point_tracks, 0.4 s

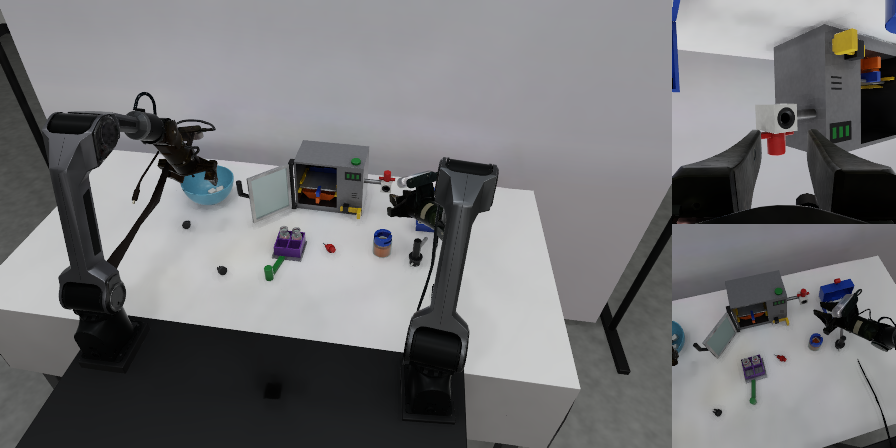R 163 -69 1250, -41 -33 85, -91 25 -34, 32. L -357 -118 1266, 11 38 92, -99 -7 15, 86. Camera 888, 0 -76 -65
0: (426.4, 211.0, 1.148)
1: (408.6, 194.4, 1.259)
2: (390.9, 199.2, 1.242)
10: (178.9, 154.8, 1.156)
11: (178.6, 177.3, 1.274)
12: (217.2, 179.7, 1.258)

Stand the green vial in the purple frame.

0: (440.7, 216.0, 1.160)
1: (429.0, 198.7, 1.273)
2: (410.1, 201.9, 1.262)
10: (178.8, 154.8, 1.156)
11: (178.4, 177.3, 1.274)
12: (217.3, 179.7, 1.258)
